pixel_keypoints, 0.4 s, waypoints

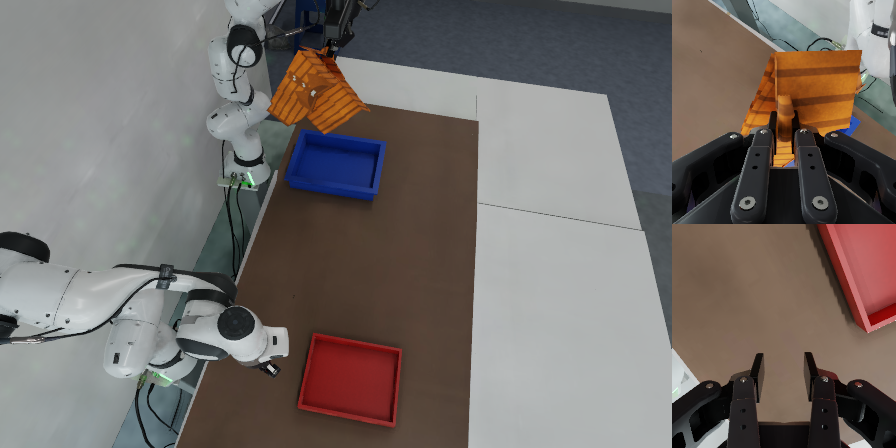R -199 380 1064, 0 54 84, 79 52 -33, 37. L -19 -500 1141, -40 70 60, -44 -72 54, 14. Camera 1270, 1 -54 -84

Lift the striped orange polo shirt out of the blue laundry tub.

R420692500419698501436720499 L509178501491239497494243503
